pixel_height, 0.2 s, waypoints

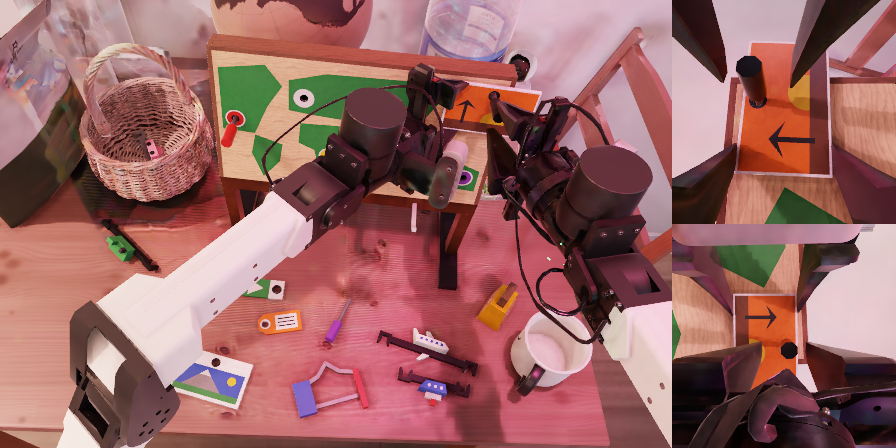R 207 500 448, -29 16 95, 7 -98 18, 38. L 163 524 488, 71 19 68, -2 97 -24, 67. Camera 849, 3 85 52, 100 -3 0

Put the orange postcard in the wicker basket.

R495117348500500500501 L454109325500500500460
